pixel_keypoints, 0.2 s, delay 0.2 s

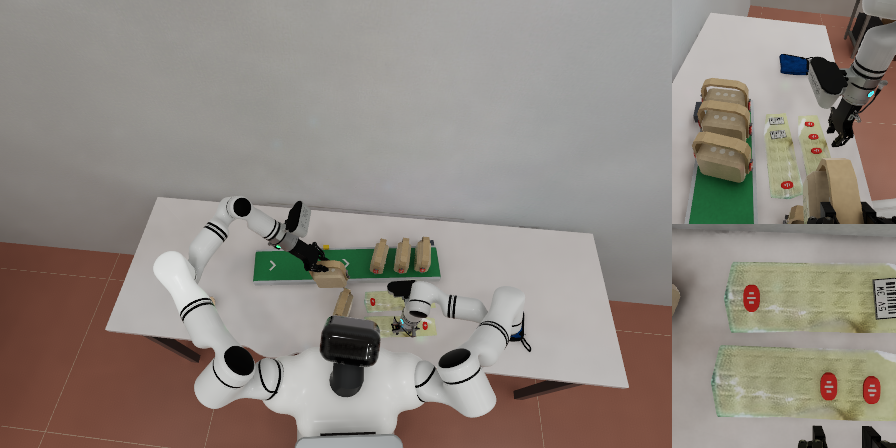R 226 359 1318, 3 48 88, 100 -7 0, 35. L -35 121 1167, 66 48 57, -10 81 -58, 22. Camera 1398, -2 -49 -87

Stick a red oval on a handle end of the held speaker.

R570642509556657508575655508 L460533500488564505489556495
